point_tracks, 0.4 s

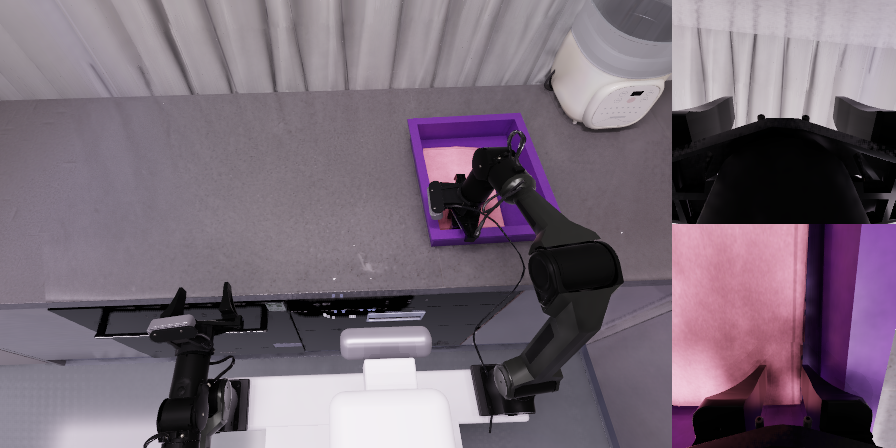R 276 -4 901, -7 49 87, -1 87 -49, 32. L -259 134 756, -6 -79 60, -99 13 6, 86. Camera 817, -2 -50 -87
0: (473.3, 194.0, 0.797)
1: (452.3, 213.0, 0.914)
2: (455.4, 232.2, 0.889)
10: (194.8, 353.4, 0.683)
11: (178.4, 295.5, 0.759)
12: (230.6, 289.4, 0.752)

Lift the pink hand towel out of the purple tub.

0: (472.3, 196.8, 0.801)
1: (452.9, 222.2, 0.909)
2: (454.1, 229.5, 0.899)
